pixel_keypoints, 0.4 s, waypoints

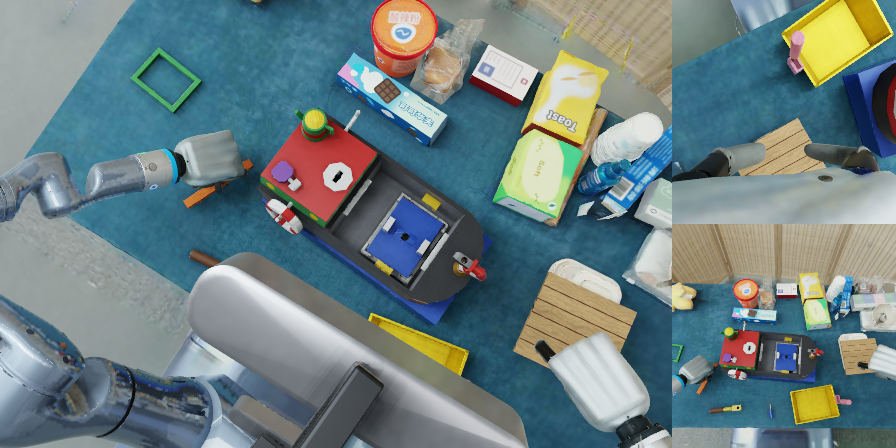R 310 207 820, -15 26 95, -56 -82 14, 35, tips -15 100 119, -28 131 136, -31 81 85, -49 78 81, -63 79 64. L -214 -77 1063, -9 46 89, 93 -27 24, 10, tips 14 102 111, 35 116 132, 29 80 71, 47 78 67, 63 84 55. Camera 1083, 0 -17 -99

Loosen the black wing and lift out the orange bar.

R774719500736750500709694501t501501498i500499500r500500500 L378382511389437509379441511t500500501i500500500
